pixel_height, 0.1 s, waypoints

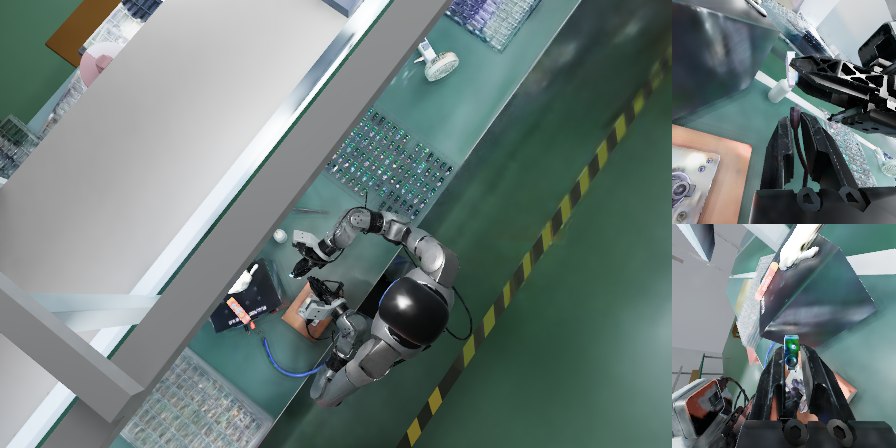R -111 1313 69, -73 40 -55, -5 77 63, 12. L -66 1334 50, -64 28 71, 43 -63 64, 8. Camera 1460, 0 99 15, 100 0 0

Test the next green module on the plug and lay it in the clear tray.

R299272143500499500488 L313281126501501500492
